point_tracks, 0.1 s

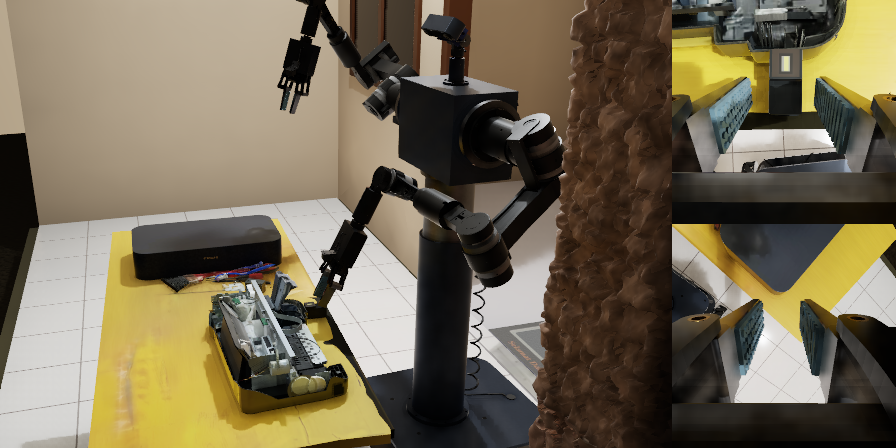R -149 -366 2275, -27 93 23, -83 -35 44, 27. L -38 189 1871, -44 88 20, -24 -33 91, 48. Camera 873, 0 -94 -34
0: (298.4, 69.6, 2.247)
1: (294.5, 109.3, 2.265)
2: (282.5, 105.1, 2.286)
10: (341.6, 256.8, 1.846)
11: (318.3, 291.6, 1.902)
12: (324.2, 302.9, 1.840)

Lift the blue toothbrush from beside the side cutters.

0: (298.5, 69.6, 2.247)
1: (294.5, 109.3, 2.265)
2: (282.4, 105.0, 2.286)
10: (341.1, 251.6, 1.844)
11: (317.8, 286.4, 1.900)
12: (323.0, 297.5, 1.836)
